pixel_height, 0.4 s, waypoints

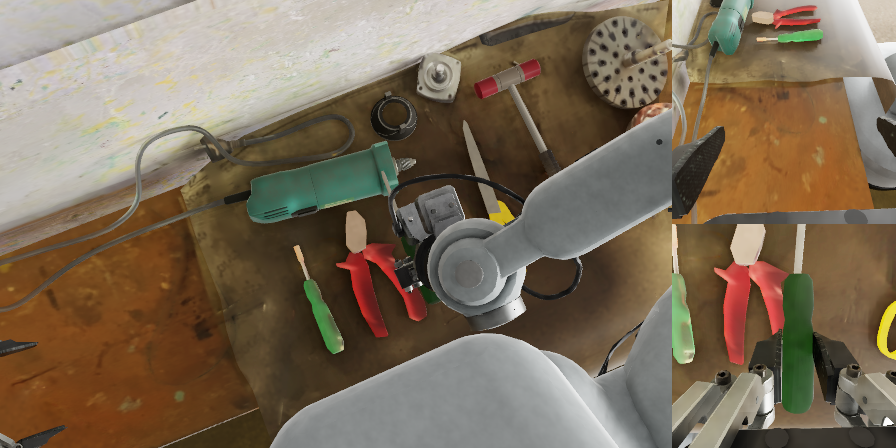R 109 1173 198, -6 99 15, 92 0 40, 23. L -335 1102 42, 72 63 30, 39 0 -92, 100. Camera 1292, 0 98 21, 100 0 0

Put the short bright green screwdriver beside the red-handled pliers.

R450259080500494499477 L054384191500500500501
